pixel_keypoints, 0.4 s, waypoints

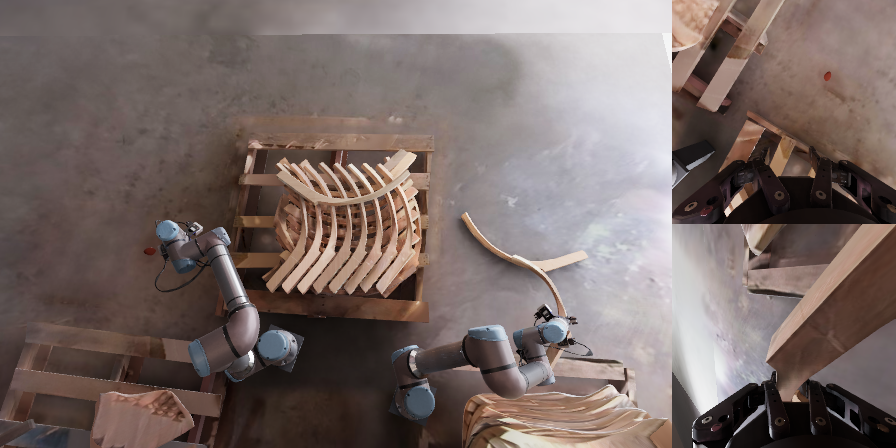R 978 415 2038, 50 1 86, -84 25 49, 40. L -604 120 1987, 3 32 95, -41 -86 30, 65. Camera 2353, -3 -31 -95

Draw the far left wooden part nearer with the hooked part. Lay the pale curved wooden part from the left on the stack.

R719653499724645504719646494 L348532499354532498361555500
